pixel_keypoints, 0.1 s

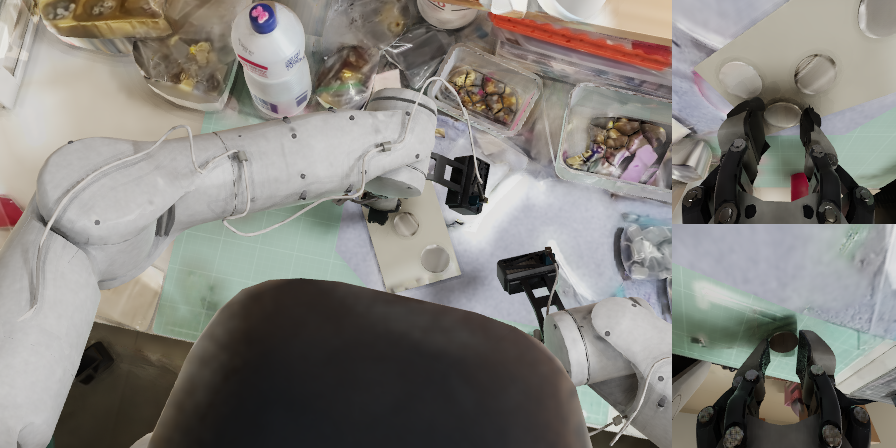R 267 168 1079, -1 20 98, 97 -23 5, 27. L 61 -35 1111, 0 20 98, -20 96 -19, 32. Camera 1100, 0 -20 -98

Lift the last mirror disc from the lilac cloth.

R733689501696700501720691500 L549426502540496500549425503
